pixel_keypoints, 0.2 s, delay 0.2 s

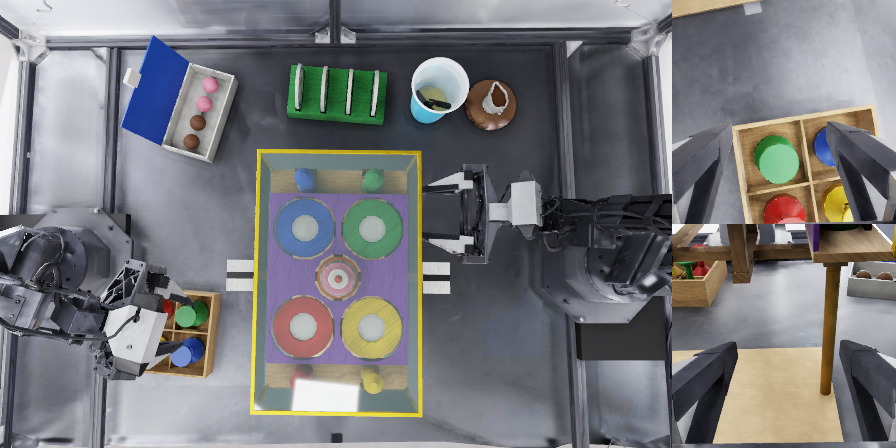R 127 -18 714, -100 -1 6, 2 -100 10, 57. L -226 145 675, 50 26 82, -23 96 -16, 52. Camera 865, -1 -9 -100

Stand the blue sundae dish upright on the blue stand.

R660485500581522500581445501 L288737503311742536343680527
